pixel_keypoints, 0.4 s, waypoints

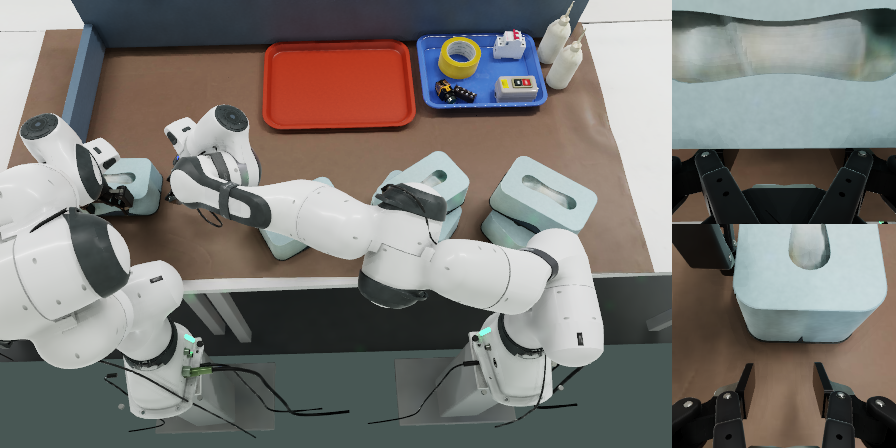R -401 -85 1286, -58 36 73, -4 -91 42, 50. L -544 -30 1273, 0 44 90, 100 0 0, 79. Camera 1175, 0 -43 -90

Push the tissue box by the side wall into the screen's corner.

R359418496339472495342430498 L260398533301436531259439530
